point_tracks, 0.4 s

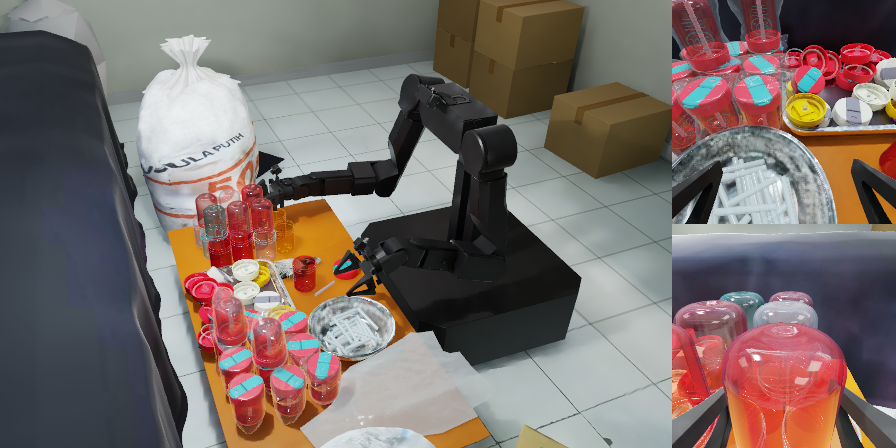R -277 -84 2085, -89 26 -37, -45 -51 73, 69. L 22 161 1725, -86 50 -5, -34 -51 79, 99. Camera 1268, 0 -83 -56
0: (286.4, 190.5, 2.130)
1: (258.1, 205.5, 2.053)
2: (248.7, 192.7, 2.118)
10: (381.0, 260.1, 1.731)
11: (336.4, 269.8, 1.772)
12: (351.6, 294.9, 1.678)

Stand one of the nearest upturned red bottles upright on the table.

0: (286.1, 179.9, 2.105)
1: (257.0, 193.8, 2.031)
2: (248.6, 182.8, 2.089)
